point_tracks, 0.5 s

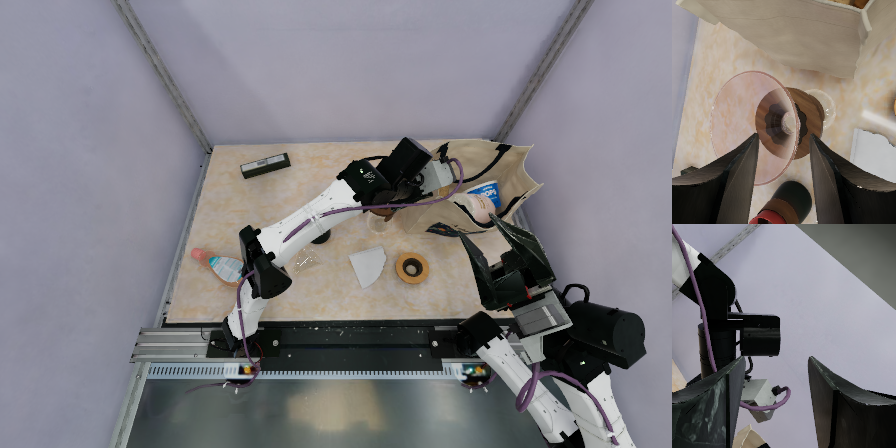R 225 12 448, -75 -63 -19, 61 -55 -58, 50. L 167 -87 735, 53 -14 84, 33 94 -5, 40. Camera 854, -3 -50 -87
0: (526.9, 277.1, 0.471)
1: (460.1, 243.2, 0.468)
2: (500.3, 219.4, 0.428)
10: (382.5, 192.6, 0.634)
11: (404.9, 201.2, 0.733)
12: (396.9, 179.5, 0.736)

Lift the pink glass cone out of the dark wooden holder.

0: (525.2, 275.8, 0.475)
1: (458.4, 242.3, 0.473)
2: (497.2, 218.2, 0.433)
10: (382.8, 195.0, 0.661)
11: (404.2, 204.3, 0.759)
12: (396.8, 183.4, 0.764)
